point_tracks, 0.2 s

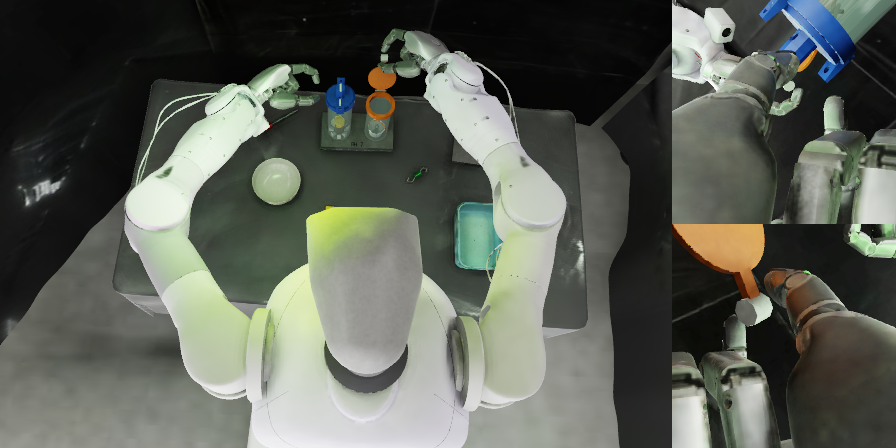R 113 -390 1207, -68 1 74, -22 95 -22, 30, tips -48 -75 199, -45 -113 199, -25 -78 96, -5 -81 91, 14 -87 81. L -49 -317 1218, 86 12 49, -4 -95 31, 33, tips -47 74 196, -47 115 197, -26 76 99, -5 79 94, 13 84 83. Camera 1285, 1 -29 -96
0: (425.1, 44.4, 1.119)
1: (386.2, 48.6, 1.213)
2: (381.8, 67.3, 1.202)
3: (-0.048, -0.075, 0.199)
4: (-0.045, -0.113, 0.199)
5: (-0.025, -0.078, 0.096)
6: (-0.005, -0.081, 0.091)
7: (0.014, -0.087, 0.081)
10: (268.2, 76.8, 1.159)
11: (314.9, 80.4, 1.226)
12: (315.6, 99.9, 1.209)
13: (-0.047, 0.074, 0.196)
14: (-0.047, 0.115, 0.197)
15: (-0.026, 0.076, 0.099)
16: (-0.005, 0.079, 0.094)
17: (0.013, 0.084, 0.083)

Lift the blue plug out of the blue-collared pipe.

0: (425.2, 44.4, 1.119)
1: (386.3, 48.1, 1.213)
2: (381.7, 67.8, 1.202)
3: (-0.047, -0.075, 0.199)
4: (-0.045, -0.113, 0.198)
10: (274.7, 72.1, 1.150)
11: (323.3, 75.8, 1.210)
12: (322.7, 96.6, 1.194)
14: (-0.047, 0.115, 0.196)
